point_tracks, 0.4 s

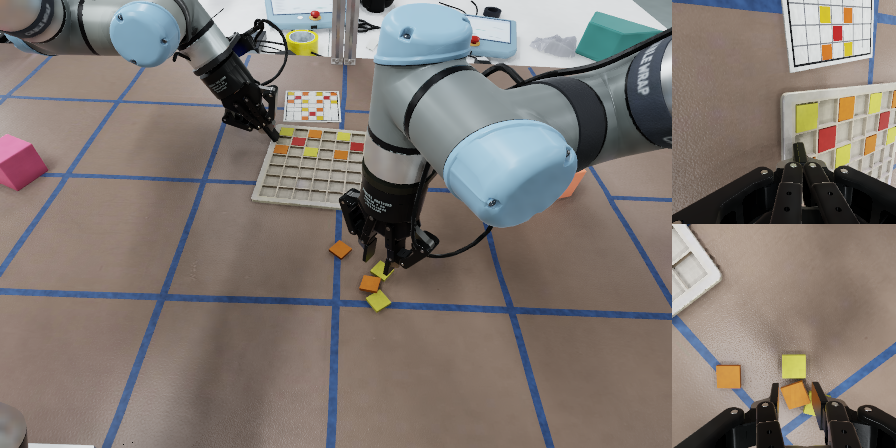R 61 49 568, -4 66 75, 76 50 -41, 33. L -122 -175 793, 51 61 60, 85 -27 -45, 0. Camera 500, 3 -67 -75
0: (391.4, 198.0, 0.478)
1: (364.7, 249.3, 0.578)
2: (395.1, 269.6, 0.557)
10: (232.4, 83.9, 0.721)
11: (277.6, 132.3, 0.789)
12: (269.6, 136.2, 0.798)

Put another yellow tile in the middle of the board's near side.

0: (394.5, 205.1, 0.498)
1: (368.1, 253.4, 0.599)
2: (397.7, 273.2, 0.577)
10: (232.3, 85.1, 0.722)
11: (277.3, 133.6, 0.790)
12: (269.2, 137.4, 0.799)
